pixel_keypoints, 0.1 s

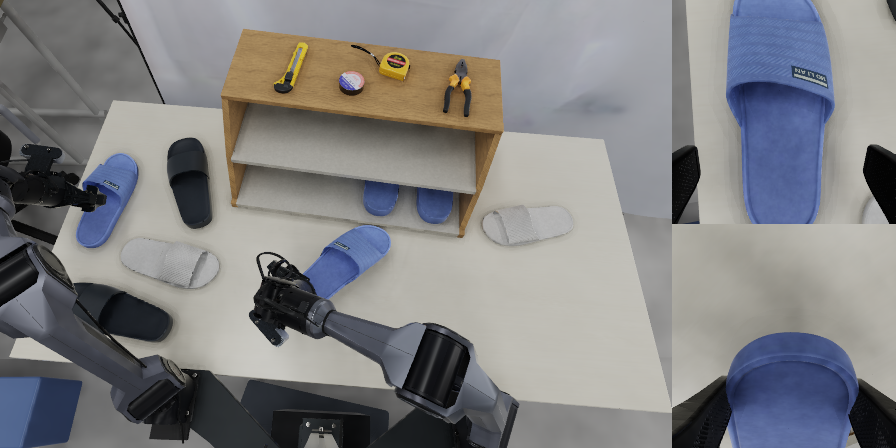R -60 144 824, 15 12 98, -67 -72 19, 66. L -572 -65 873, 3 1 100, 99 16 -3, 98. Camera 893, 3 -42 -91

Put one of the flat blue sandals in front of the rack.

R440614499462616507446595495 L201448500270463500217450500
